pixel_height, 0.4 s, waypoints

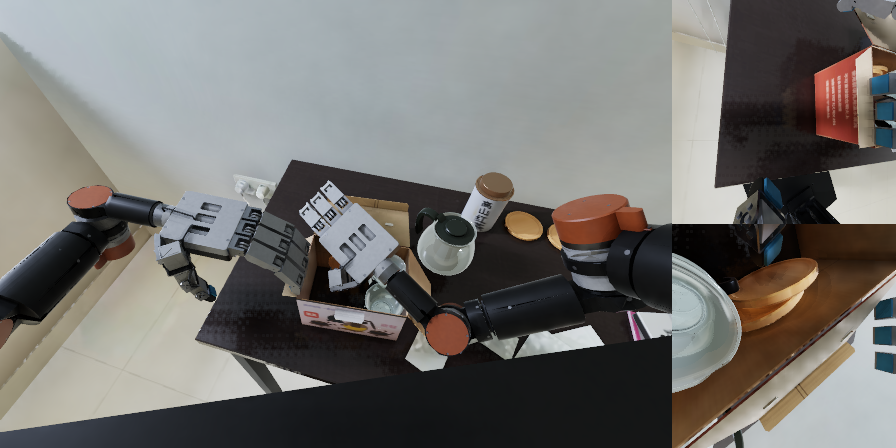R 10 601 394, 16 89 43, 16 40 -90, 130, tips -102 -37 149, -156 -190 134, -126 -207 132, -100 -228 128. L -188 549 289, 1 100 -1, 94 -1 34, 133, tips -103 40 146, -151 195 133, -122 214 131, -88 223 132. Base. Head -8 52. Camera 682, 0 79 61, 100 0 0

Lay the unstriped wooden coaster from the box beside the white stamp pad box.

R341250081t500500500i500500500m500500500r500500500 L238282133500500500502t500500500i499501499m500500500 B500500497 E501500
